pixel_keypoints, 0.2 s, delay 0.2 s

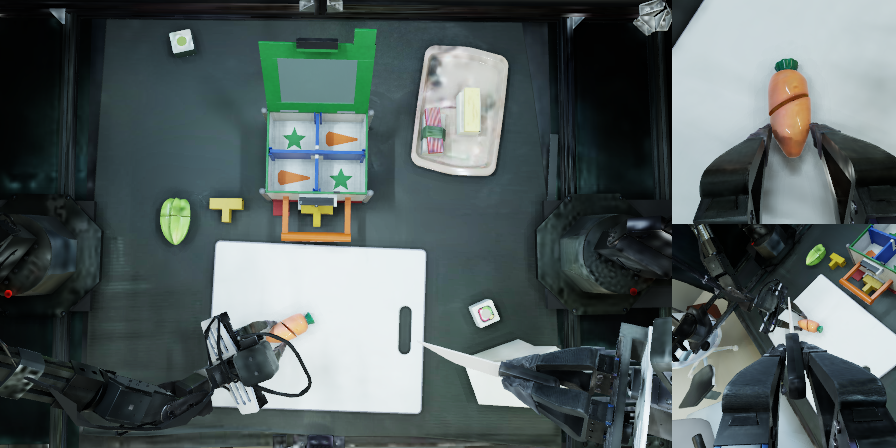R 175 147 478, -87 -17 47, 45 -67 59, 10. L -99 183 810, 61 -25 75, 42 91 -4, 28. Camera 856, 2 -7 -100

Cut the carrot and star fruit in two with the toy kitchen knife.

R670823603558722580570700562 L382716506444679506435650505
